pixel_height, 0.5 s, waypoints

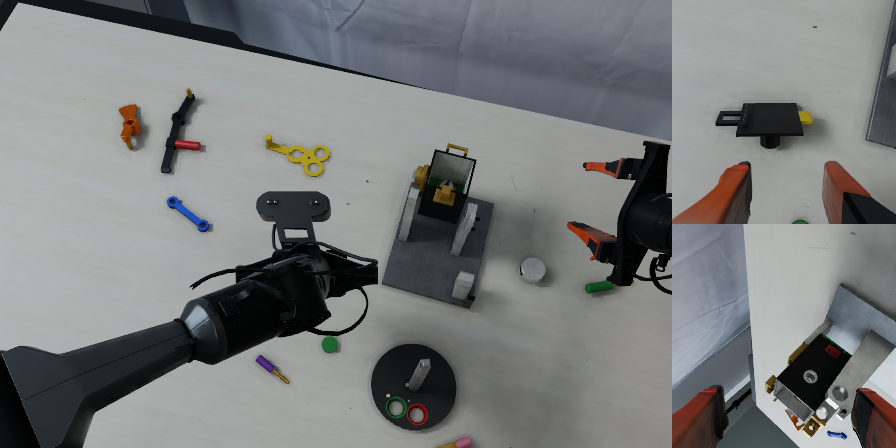R 307 693 359, -43 64 64, -14 65 -75, 70. L -29 763 298, 7 88 46, 100 -6 -3, 38. Camera 895, 0 91 42, 100 0 0

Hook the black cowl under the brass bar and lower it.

R590198202500500500499 L308270093498499505501
